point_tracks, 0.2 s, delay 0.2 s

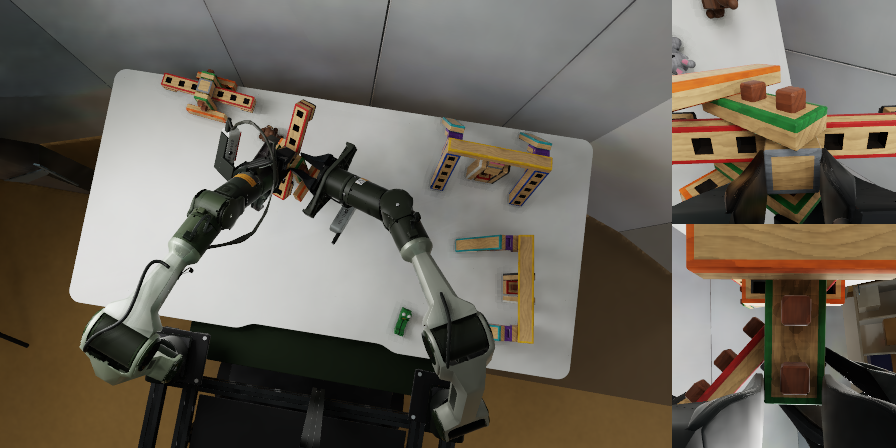R -67 -113 1075, -79 -40 46, -53 83 -18, 31. L -105 -130 1083, 45 -46 77, 28 -74 -61, 31. Camera 1295, 0 -11 -99
0: (351.0, 189.7, 1.020)
1: (309.4, 156.8, 1.079)
2: (295.6, 177.6, 1.070)
10: (249.3, 183.1, 0.991)
11: (286.4, 148.7, 1.067)
12: (280.9, 169.5, 1.098)

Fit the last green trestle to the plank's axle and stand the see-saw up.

0: (348.1, 189.2, 1.019)
1: (302.2, 163.2, 1.076)
2: (296.9, 171.4, 1.073)
10: (251.4, 184.7, 0.990)
11: (287.0, 156.5, 1.076)
12: (284.9, 164.6, 1.088)
